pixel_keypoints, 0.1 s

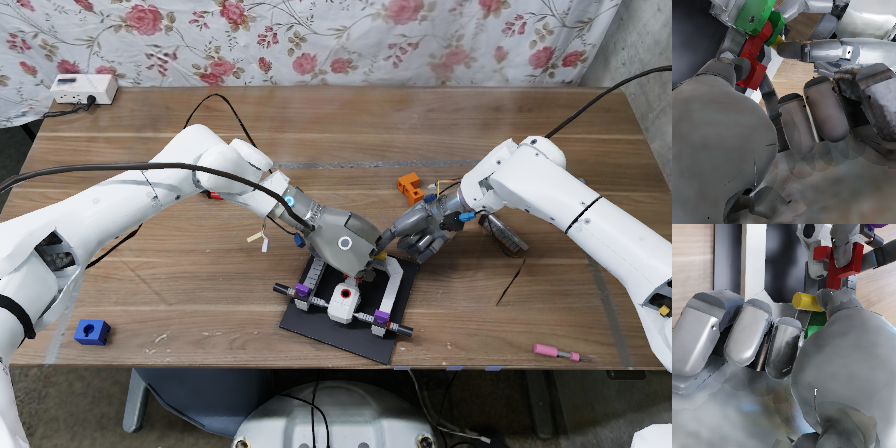R 73 51 897, -74 67 7, -27 -19 -94, 11, tips -46 -143 235, -46 -162 235, -18 -133 140, 0 -134 138, 15 -145 126. L 35 71 868, 27 15 95, 93 19 -30, 8, tips -56 155 214, -58 172 215, -27 150 121, -12 153 121, 8 162 108. Camera 866, 0 -55 -84

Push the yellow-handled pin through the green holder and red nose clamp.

R588476500542544508537539491t500500500l500500500 L501552500525561501514558499t500500500i500500500m500500500r500500500
